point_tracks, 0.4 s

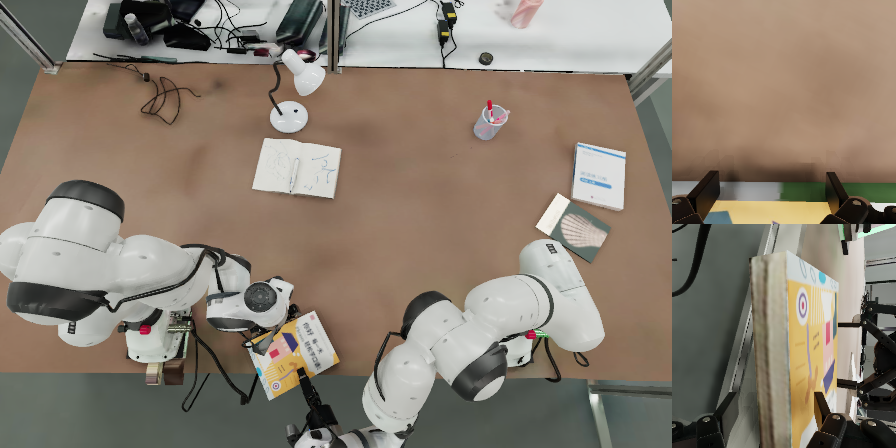R -96 445 1122, -41 -60 68, -17 -68 -71, 68. L -177 307 1164, -1 40 91, 90 -39 18, 89. Camera 1216, 2 -37 -93
0: (318.7, 413.7, 1.039)
1: (306.8, 381.0, 1.153)
2: (299.8, 369.0, 1.090)
10: (272.6, 317.4, 1.054)
11: (294.6, 316.7, 1.173)
12: (261.5, 332.3, 1.154)

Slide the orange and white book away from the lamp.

0: (319.2, 413.3, 1.039)
1: (307.5, 380.7, 1.153)
2: (300.3, 368.6, 1.091)
10: (278.4, 321.2, 1.061)
11: (299.8, 319.5, 1.181)
12: (267.2, 335.7, 1.161)
